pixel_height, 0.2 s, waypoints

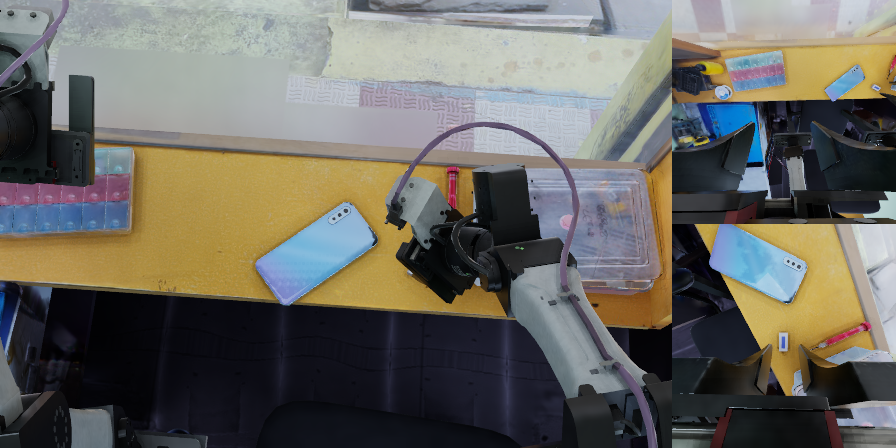R 116 1029 311, -56 76 32, 50 0 87, 42. L -293 770 339, 4 88 47, 100 0 -8, 87. Camera 1086, 0 94 33, 100 0 0

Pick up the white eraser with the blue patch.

R427260058500502500499
